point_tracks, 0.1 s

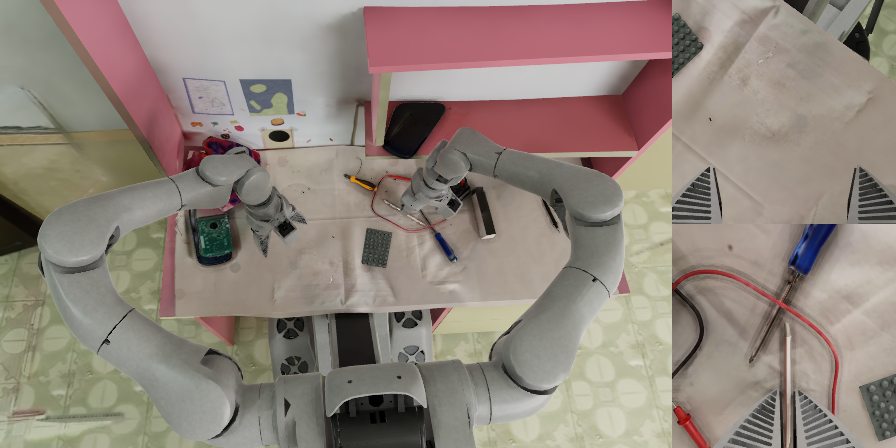R 190 -39 1365, -16 27 95, -58 76 -31, 10. L -132 34 1242, 12 39 91, -76 63 -16, 119. Camera 1258, -2 -40 -92
0: (418.0, 196.0, 1.251)
1: (407.1, 205.8, 1.370)
2: (401.3, 214.0, 1.361)
10: (272.7, 218.5, 1.133)
11: (262.5, 254.9, 1.231)
12: (305.3, 220.2, 1.254)

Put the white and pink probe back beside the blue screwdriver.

0: (418.4, 195.0, 1.245)
1: (408.4, 203.6, 1.366)
2: (400.6, 214.6, 1.353)
10: (272.7, 218.5, 1.133)
11: (262.5, 254.9, 1.231)
12: (305.3, 220.3, 1.254)
